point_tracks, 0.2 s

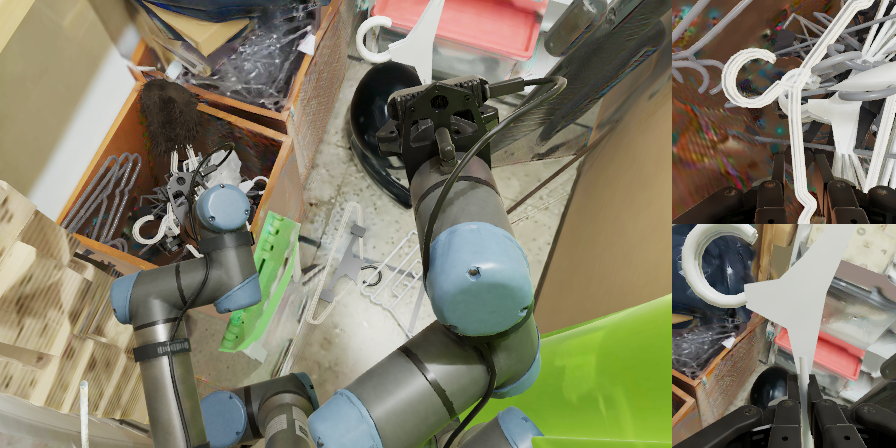R 107 -144 647, 1 -63 78, 97 -18 -16, 7. L -294 24 1121, -42 16 90, 75 -49 44, 22. Camera 1445, 0 -33 -94
0: (443.4, 155.4, 0.554)
1: (417.1, 102.5, 0.650)
2: (440.2, 97.4, 0.645)
10: (201.1, 226.9, 1.013)
11: (198.2, 230.9, 1.130)
12: (180.0, 241.4, 1.111)

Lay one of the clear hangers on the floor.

0: (443.5, 155.7, 0.554)
1: (420.0, 102.0, 0.649)
2: (437.3, 98.2, 0.646)
10: (200.8, 228.2, 1.024)
11: (198.1, 232.9, 1.141)
12: (179.9, 243.4, 1.122)
